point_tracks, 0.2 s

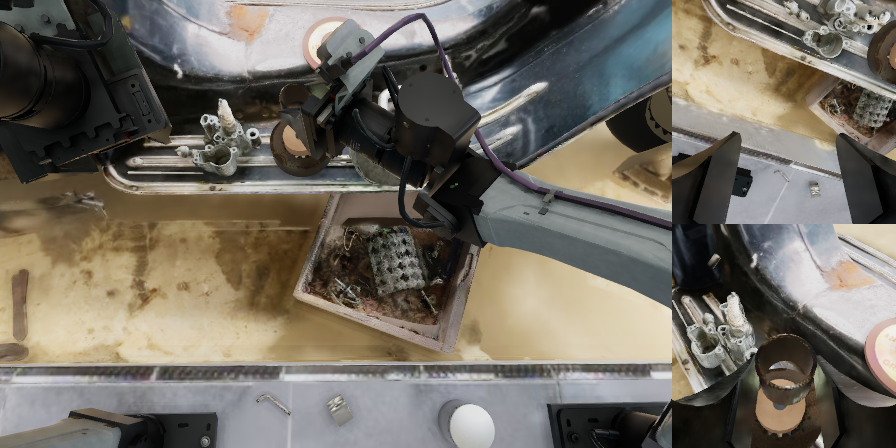R -50 -157 499, -80 -55 23, 59 -77 23, 41. L -213 -78 385, -12 -12 99, 92 -38 6, 75. Camera 552, 1 -31 -95
0: (374.2, 149.5, 0.471)
1: (282.4, 119.3, 0.492)
2: (311.8, 85.9, 0.506)
10: (48.1, 131.2, 0.267)
11: (167.5, 127.9, 0.388)
12: (76.4, 163.0, 0.382)

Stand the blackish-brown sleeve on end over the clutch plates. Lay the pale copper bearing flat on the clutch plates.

0: (372.0, 157.4, 0.486)
1: (293.6, 117.2, 0.514)
2: (302.9, 106.8, 0.519)
10: (41.2, 134.2, 0.261)
11: (166.7, 127.9, 0.382)
12: (74.1, 163.1, 0.378)
